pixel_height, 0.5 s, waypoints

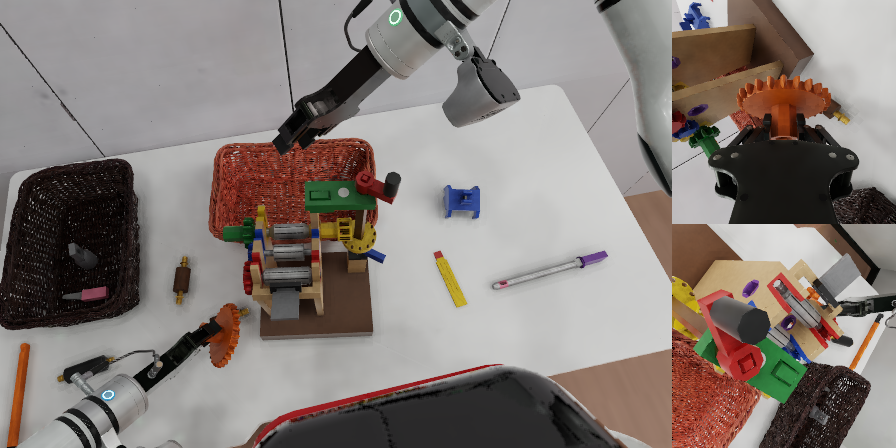R -43 412 314, -66 74 -14, -53 -58 -62, 34. L -191 678 157, 44 60 67, -56 76 -33, 25. Camera 792, 0 89 45, 100 0 0

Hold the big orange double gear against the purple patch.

R297139379500500500501 L205305141503499459475
